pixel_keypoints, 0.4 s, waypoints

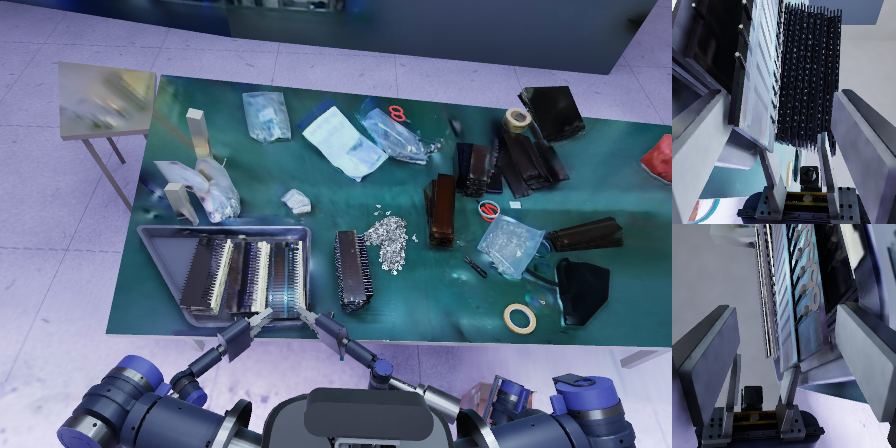R -108 289 1313, -78 -41 47, 13 64 76, 44. L -216 291 1303, 70 -47 54, 14 -65 -75, 44. Camera 1339, 2 -56 -83

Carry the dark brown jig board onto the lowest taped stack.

R501671493471633491474649497 L395679493427636490426651496
